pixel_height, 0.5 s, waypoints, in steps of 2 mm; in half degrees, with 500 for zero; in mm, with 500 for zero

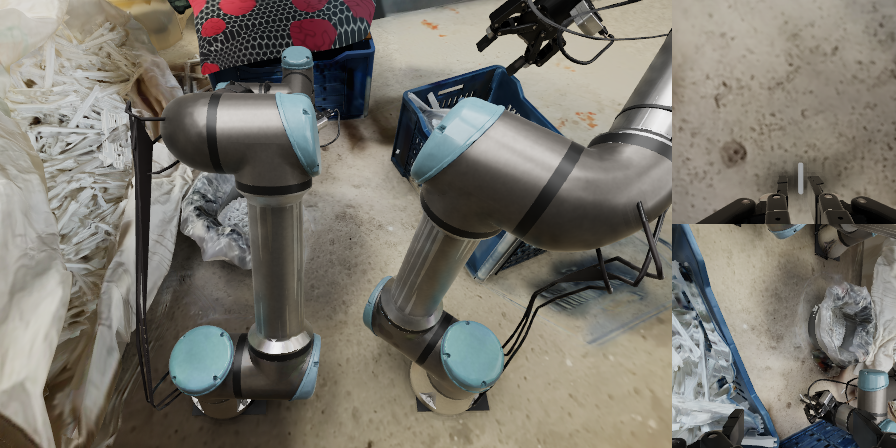R 307 477 667, -58 82 -1, -82 -58 -2, 88. L -83 909 843, 1 100 0, -76 1 -65, 20. Camera 934, 1 85 53, 100 -1 0

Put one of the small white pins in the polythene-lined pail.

R493061228500500500499 L304149010499500500501
